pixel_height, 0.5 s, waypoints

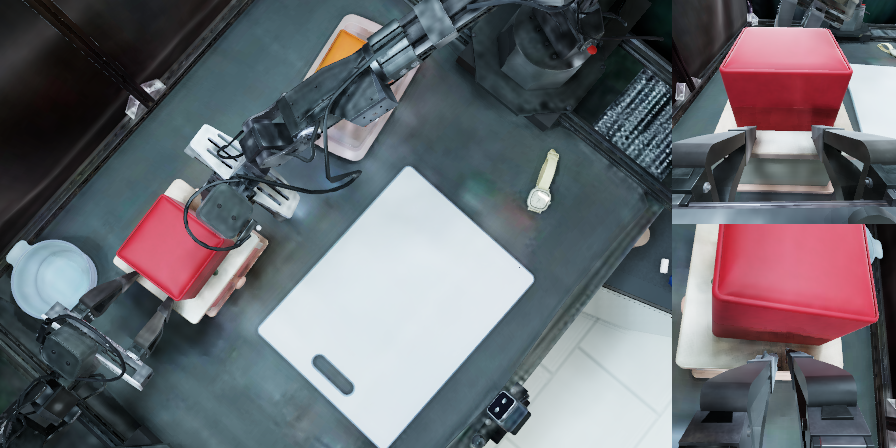R -171 711 96, -59 72 -37, -76 -34 56, 1. L -253 715 -19, 54 36 76, 82 -1 -58, 49. Camera 848, 0 100 10, 100 0 0

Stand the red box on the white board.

R214207134501500500499 L151292133501501500499
